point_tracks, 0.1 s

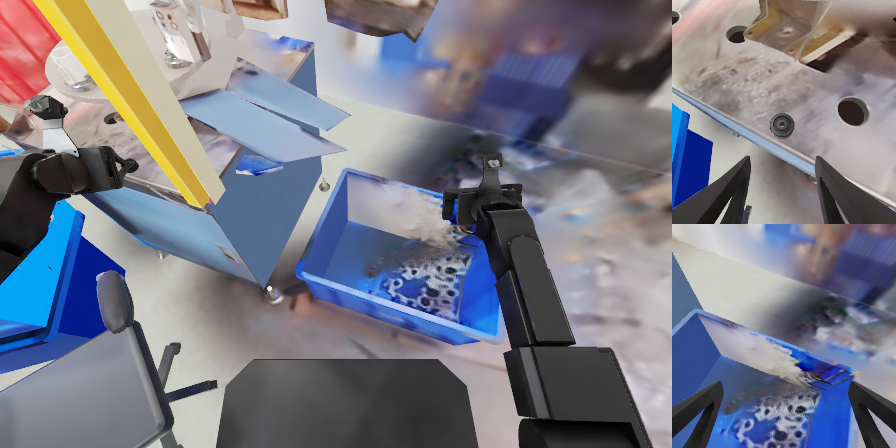R 293 -69 648, 7 -44 89, 99 -6 -11, 99. L -405 -100 530, -10 -27 96, 99 -12 6, 51. Base. Camera 1093, 0 -50 -87
0: (493.0, 215.0, 0.540)
1: (442.6, 194.1, 0.654)
2: (499.9, 190.0, 0.641)
10: (52.6, 174.9, 0.415)
11: (128.3, 165.2, 0.532)
12: (86.9, 169.6, 0.527)
base: (0.000, 0.000, 0.000)

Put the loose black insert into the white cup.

10: (57.6, 175.5, 0.421)
11: (131.1, 165.9, 0.539)
12: (90.9, 170.1, 0.534)
